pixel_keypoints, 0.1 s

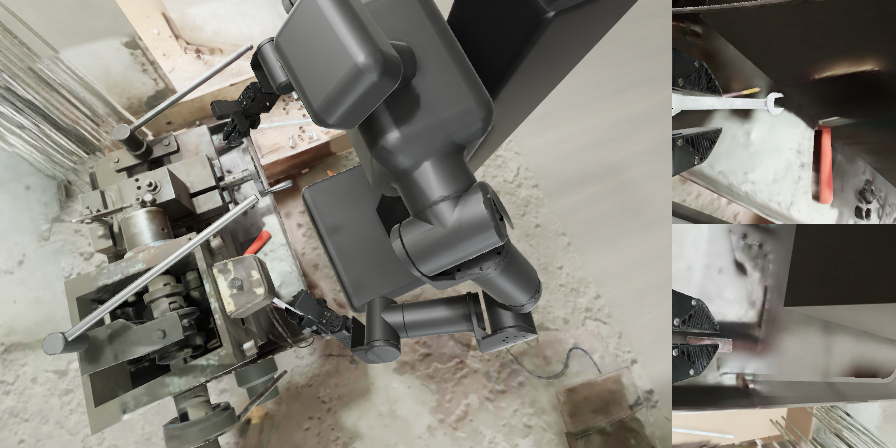R -343 -270 1224, -58 39 72, -46 -88 10, 12. L -119 226 1076, -60 -10 79, 53 -79 31, 30. Camera 1164, 0 -24 -97

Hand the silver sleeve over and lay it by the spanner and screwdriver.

R413342489398382487396374486 L481619476463587478452605481
